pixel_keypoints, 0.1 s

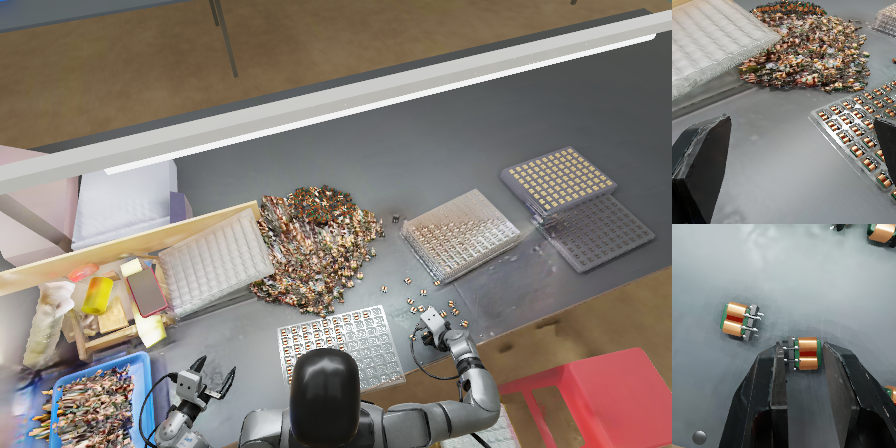R 273 335 1126, -29 17 94, 81 -48 33, 20. L -290 347 921, 34 -60 72, 94 21 -27, 80. Camera 1133, -1 -57 -82

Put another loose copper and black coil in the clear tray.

R614672493588668497593662491 L352780500
